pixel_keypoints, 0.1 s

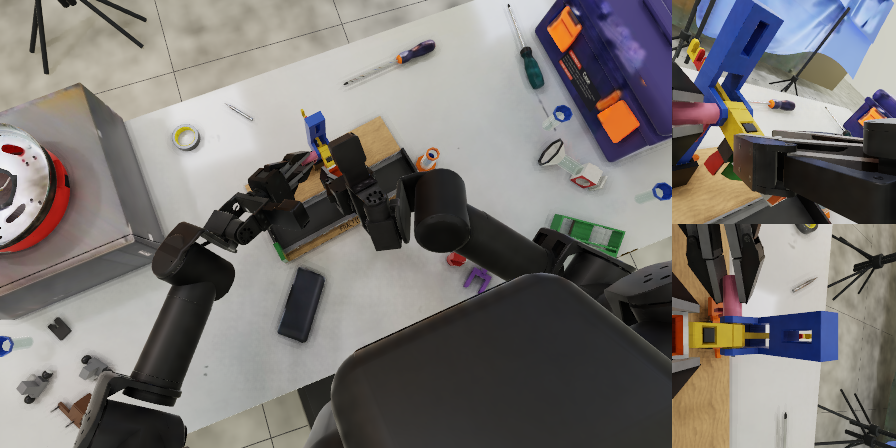R 0 -109 769, -35 -49 80, 87 -48 9, 34. L -67 -128 785, 57 -66 49, 34 73 59, 16. Camera 893, 0 -19 -98

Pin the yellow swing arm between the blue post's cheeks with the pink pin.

R524458500495422502504416498 L429461500473422506462391494
